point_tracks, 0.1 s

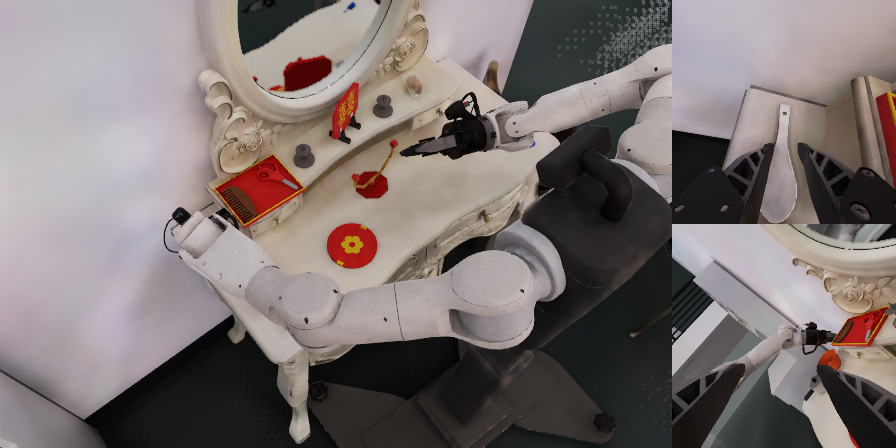R 167 -150 1203, -93 25 -26, -28 -3 96, 74. L -314 22 1363, -21 -7 97, 66 -74 9, 25. Camera 1357, 0 -52 -85
0: (464.2, 141.3, 1.234)
1: (424.2, 151.3, 1.158)
2: (406.0, 155.0, 1.249)
10: (204.8, 237.9, 1.246)
11: (211.8, 226.1, 1.365)
12: (199.0, 240.2, 1.361)

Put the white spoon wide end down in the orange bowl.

0: (464.2, 141.2, 1.234)
1: (424.3, 151.2, 1.158)
2: (405.9, 155.0, 1.249)
10: (204.3, 238.3, 1.254)
11: (211.3, 226.7, 1.373)
12: (198.5, 240.7, 1.369)
